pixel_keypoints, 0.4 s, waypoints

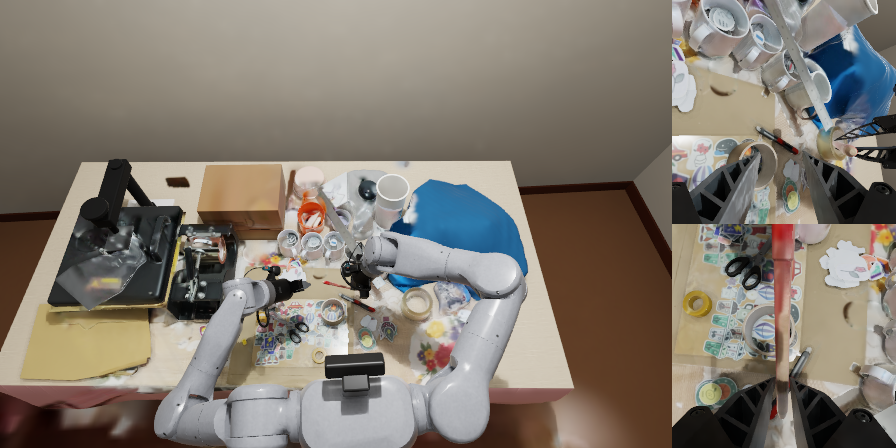R 52 203 1289, -33 51 80, -6 -85 52, 10. L -97 201 1260, 63 1 78, 74 -30 -60, 33. Camera 1391, -1 -52 -86

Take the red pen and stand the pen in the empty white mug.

R530571500516598502516589498 L448601480487587463477598473
